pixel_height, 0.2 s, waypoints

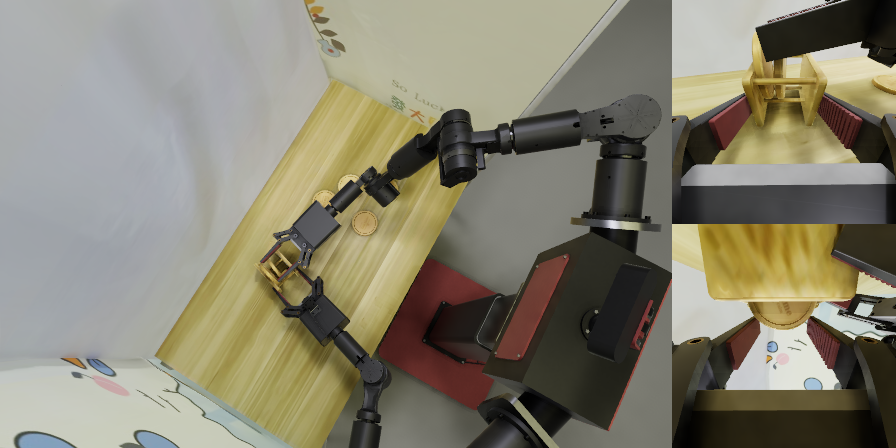R -175 1381 178, -71 21 -67, 69 0 -73, 61. L -143 1439 156, -64 38 67, 72 0 69, 75. Camera 1478, 0 98 21, 100 0 0

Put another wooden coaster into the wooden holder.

R272269098499500501499 L286279039500500500494
